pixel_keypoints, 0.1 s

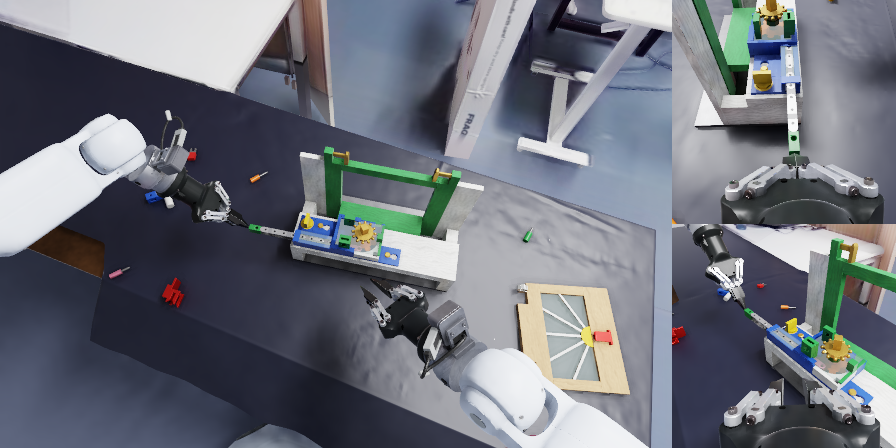R 59 111 751, -49 -34 81, 80 -54 26, 22. L -191 4 888, 62 47 63, -22 88 -43, 0. Camera 898, 0 -44 -90

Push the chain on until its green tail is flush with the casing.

R574644500522603499542581501 L367460499412509499415497499
